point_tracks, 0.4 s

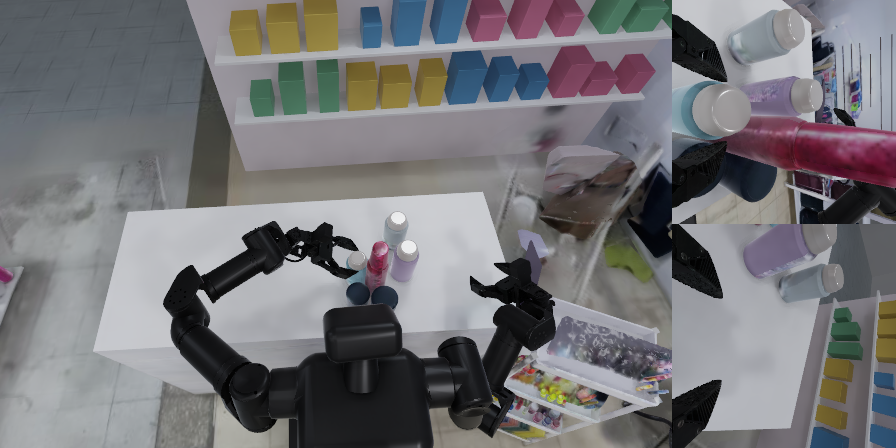R 472 148 1287, -36 -33 87, 89 -40 22, 95. L 76 125 1280, 86 30 42, -4 85 -52, 74. Camera 1302, -2 -51 -86
0: (505.6, 285.8, 1.182)
1: (464.5, 276.3, 1.275)
2: (492.6, 261.5, 1.300)
10: (327.3, 252.5, 1.230)
11: (358.8, 275.3, 1.256)
12: (359.2, 249.5, 1.304)

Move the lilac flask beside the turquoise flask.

10: (326.9, 251.8, 1.228)
11: (358.6, 274.6, 1.253)
12: (359.0, 248.7, 1.302)
